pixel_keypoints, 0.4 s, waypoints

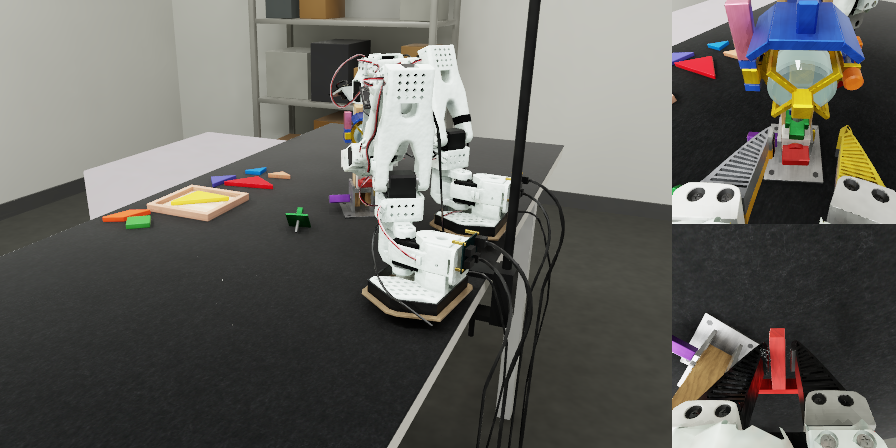R 71 -120 1096, -1 94 33, 72 -23 66, 9. L 50 -91 957, -14 1 99, 99 -4 14, 37. Camera 340, 0 -94 -35

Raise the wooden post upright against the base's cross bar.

R529299470522406478534405464 L549397500551412500512413500
